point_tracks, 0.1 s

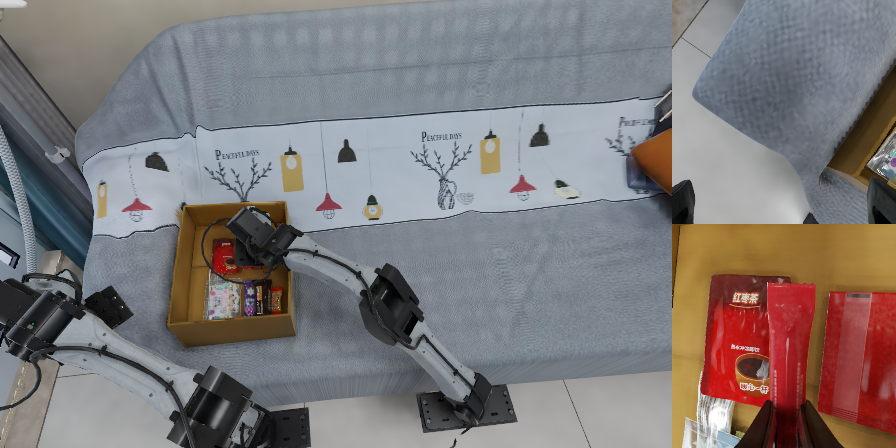R -223 75 994, -47 14 87, 88 4 47, 14. L -445 184 737, -26 18 95, 75 -58 32, 86. Camera 985, -3 -53 -85
0: (262.1, 250.2, 0.890)
1: (240.7, 253.9, 0.986)
2: (253.8, 253.9, 1.002)
10: (74.2, 327.0, 0.623)
11: (123.8, 304.4, 0.754)
12: (70.2, 341.6, 0.720)

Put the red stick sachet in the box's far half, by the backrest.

0: (258.8, 252.1, 0.916)
1: (239.5, 253.1, 1.014)
2: (250.8, 253.3, 1.028)
10: (74.3, 327.1, 0.623)
11: (123.9, 304.4, 0.754)
12: (70.3, 341.7, 0.720)
